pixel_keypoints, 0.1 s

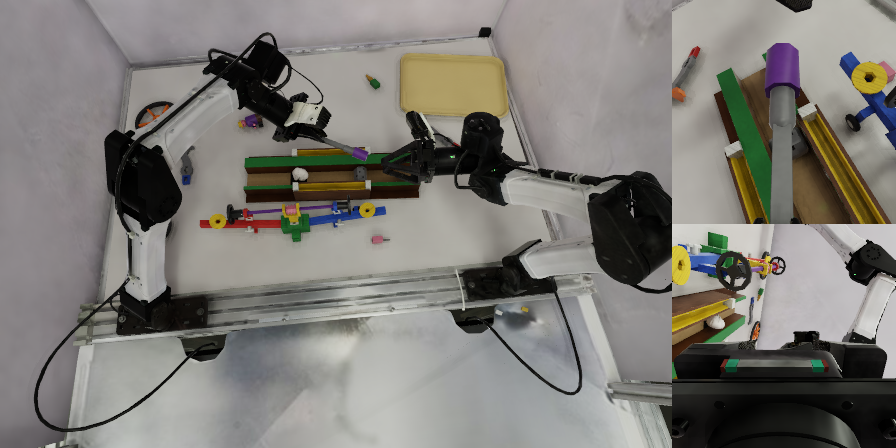R 109 -122 777, -98 5 17, -17 -14 -98, 53. L -35 -190 821, 76 38 52, -38 92 -11, 10. Camera 885, -2 -36 -93

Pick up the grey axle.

R609402487549414485549399474 L433330452480385448485372445
